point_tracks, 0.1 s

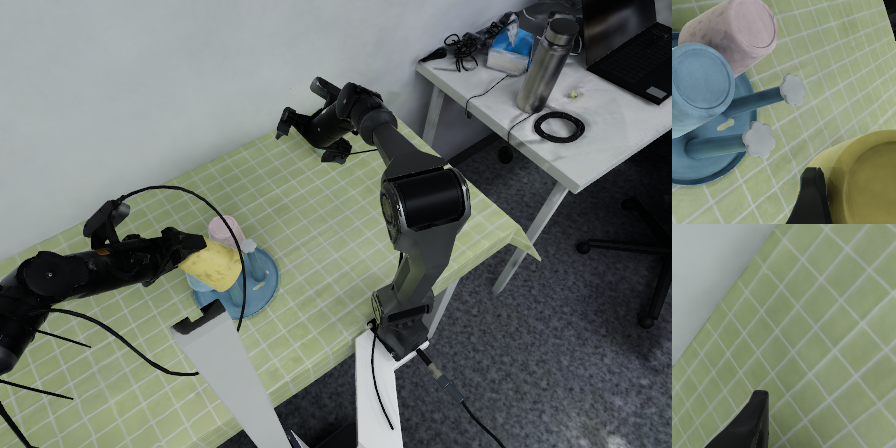R -65 -162 926, -48 16 86, 83 39 39, 99. L -235 41 708, 50 -13 85, 73 -46 -50, 57. Camera 878, 0 -58 -82
0: (331.7, 124.4, 0.822)
1: (278.2, 131.0, 0.902)
2: (328.5, 157.8, 0.949)
10: (114.7, 266.5, 0.606)
11: (199.9, 239.6, 0.689)
12: (171.7, 260.7, 0.728)

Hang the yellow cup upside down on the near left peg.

0: (334.1, 116.4, 0.847)
1: (285.4, 126.6, 0.935)
2: (337.4, 145.3, 0.977)
10: (115.7, 268.1, 0.599)
11: (198.9, 245.9, 0.688)
12: (171.6, 260.0, 0.720)
